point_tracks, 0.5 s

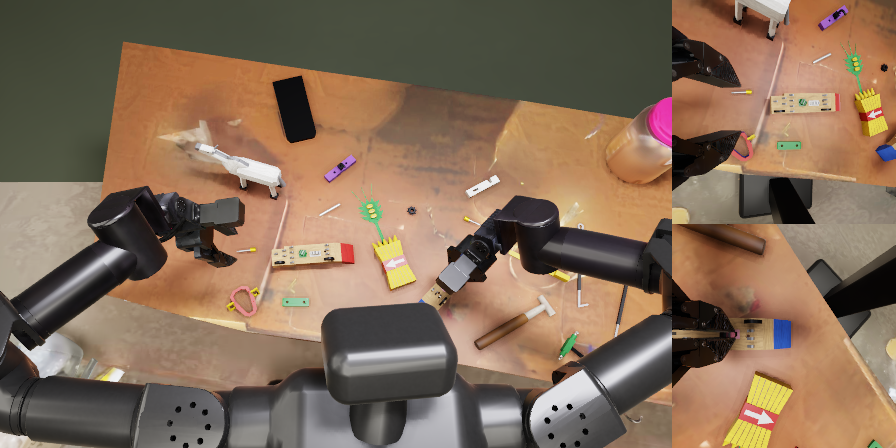R 264 134 1278, -17 47 87, -71 -67 22, 6. L -226 48 1182, 33 29 90, 4 95 -32, 54. Camera 1315, 1 -32 -95
0: (469.7, 260.9, 1.174)
1: (454.2, 285.9, 1.275)
2: (445.8, 278.1, 1.281)
10: (199.6, 230.9, 1.074)
11: (230.1, 263.1, 1.170)
12: (230.9, 230.0, 1.193)

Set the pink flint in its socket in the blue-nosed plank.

0: (469.8, 261.8, 1.178)
1: (453.6, 285.7, 1.280)
2: (447.0, 279.8, 1.284)
10: (199.6, 230.8, 1.074)
11: (230.1, 263.3, 1.170)
12: (230.9, 229.8, 1.193)
